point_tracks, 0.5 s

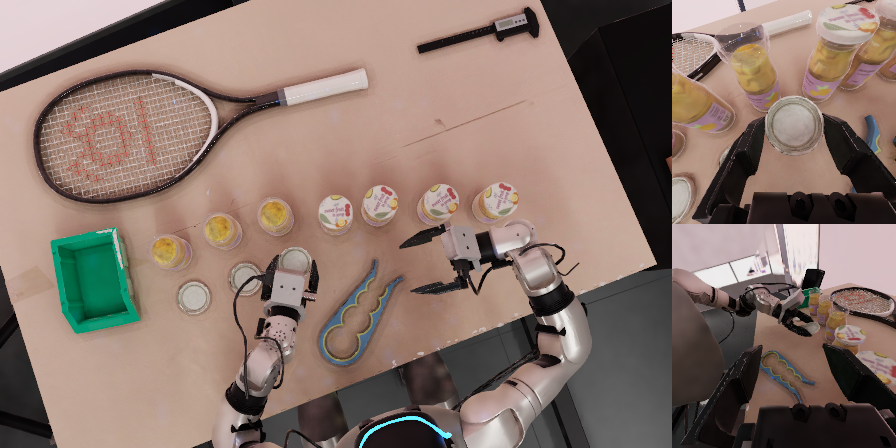R 121 69 1182, -94 28 20, -21 -93 28, 70. L -72 68 1304, 13 -79 61, 98 18 2, 59. Camera 1392, 0 -10 -99
0: (486.1, 247.3, 1.158)
1: (419.1, 294.7, 1.169)
2: (405.4, 241.0, 1.195)
10: (283.4, 321.6, 1.231)
11: (317.2, 266.5, 1.305)
12: (273.2, 258.6, 1.303)

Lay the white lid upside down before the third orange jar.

0: (501.3, 251.0, 1.149)
1: (430.5, 292.1, 1.178)
2: (421.0, 235.9, 1.188)
10: (287.2, 313.2, 1.294)
11: (323.2, 268.4, 1.382)
12: (270.0, 261.5, 1.384)
